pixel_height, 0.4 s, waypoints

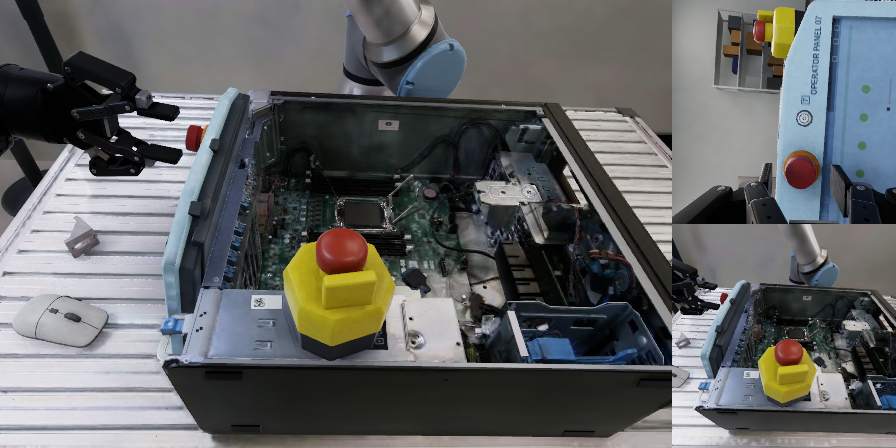R -171 271 384, 99 14 -8, -15 99 -5, 52. Camera 480, 3 73 69, 100 -5 0

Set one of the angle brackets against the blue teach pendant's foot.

R080068282461461503518
